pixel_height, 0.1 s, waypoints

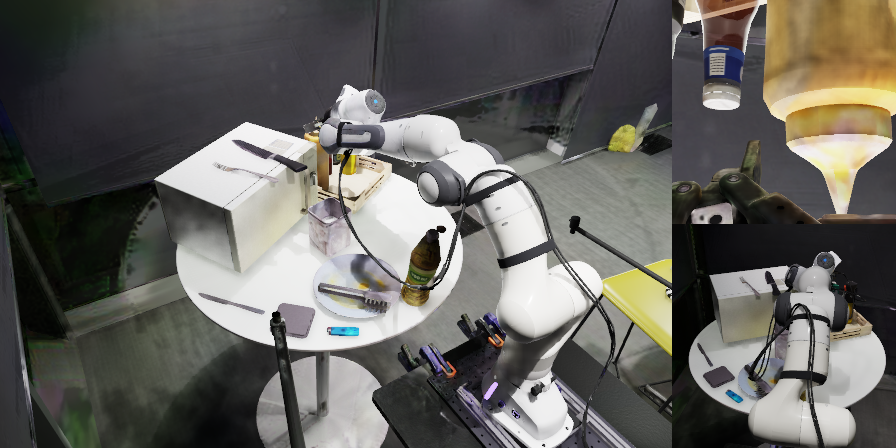R -64 777 1490, -51 57 64, -78 0 -62, 85. Camera 1031, 0 63 78, 100 0 0

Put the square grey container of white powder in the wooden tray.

R317129245497500499499
